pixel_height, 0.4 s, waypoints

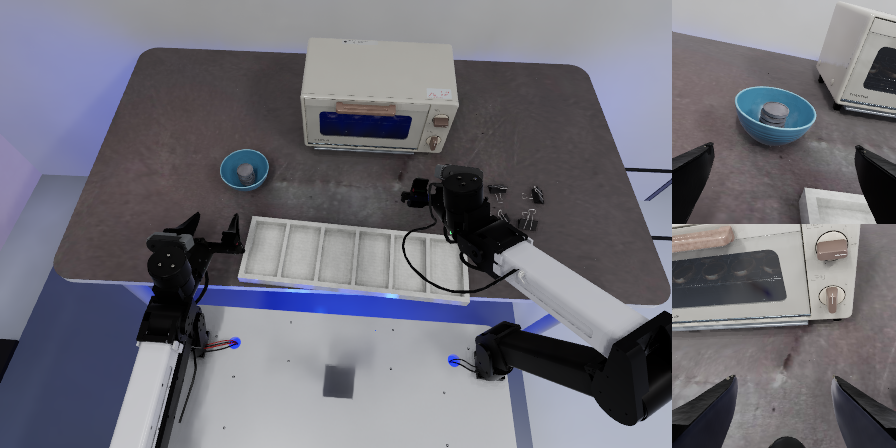R 212 688 490, -12 47 87, 98 19 3, 59. L -240 738 426, 20 17 96, 96 -21 -16, 88. Camera 857, 1 87 49, 100 -2 0

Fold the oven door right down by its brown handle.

R388121231467504484499
